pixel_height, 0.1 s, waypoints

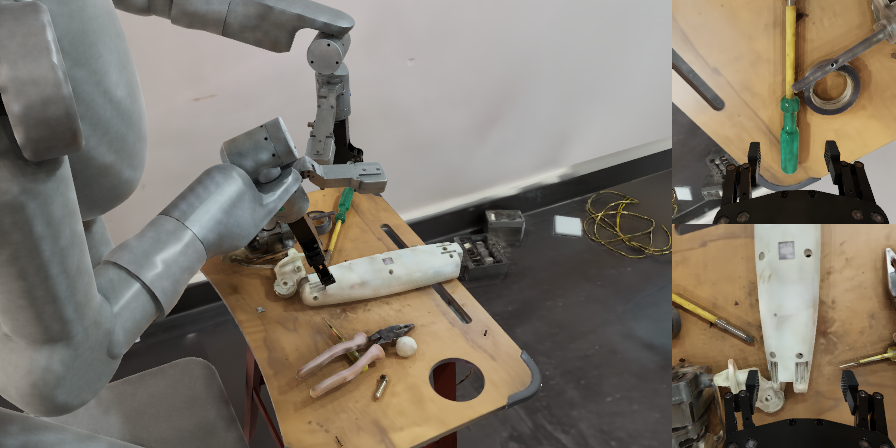R -26 693 797, 29 92 24, 27 16 -95, 69. L 3 710 1035, 6 100 -5, -98 7 20, 55. Camera 795, 0 62 79, 100 0 0

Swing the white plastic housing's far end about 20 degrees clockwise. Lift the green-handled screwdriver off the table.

R325266081499499499500 L340190063500500500484
